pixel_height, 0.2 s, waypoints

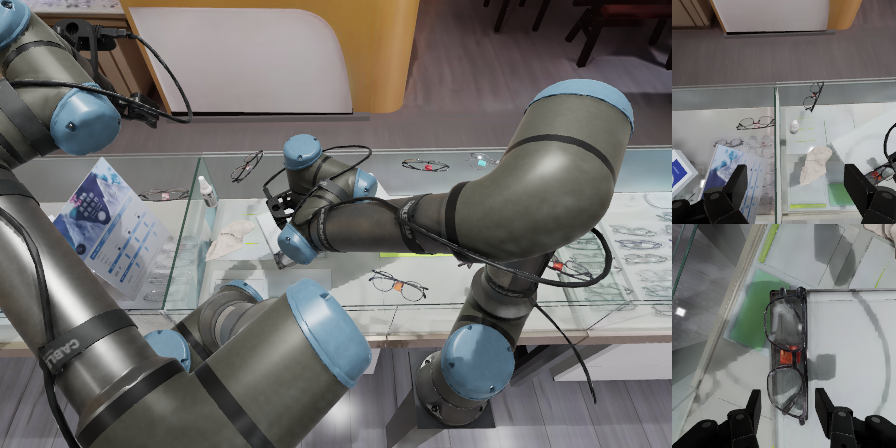R -60 857 552, 0 100 0, -44 0 90, 53. L -380 496 570, 0 87 49, 100 0 0, 88. Camera 916, 0 82 57, 100 0 0

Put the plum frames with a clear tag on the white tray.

R320234059500498500500
